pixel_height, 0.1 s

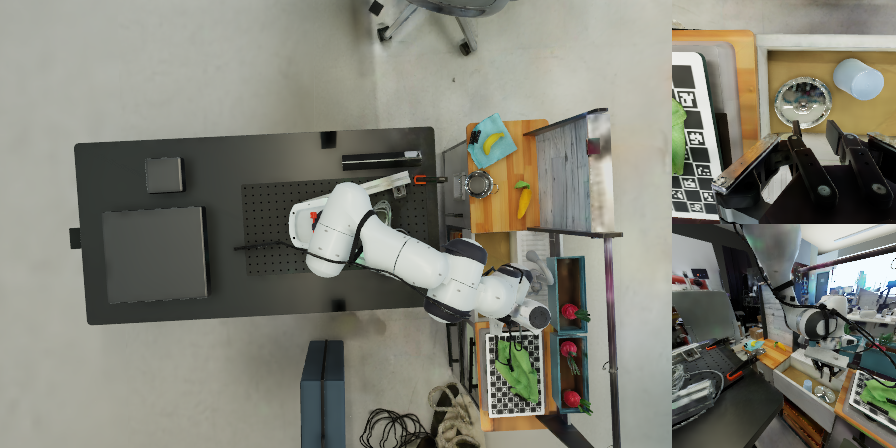R 580 1981 -351, -2 100 -6, -8 6 99, 30. Camera 2009, -1 100 -3, 100 1 0

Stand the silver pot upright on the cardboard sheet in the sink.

R492293063501492500499
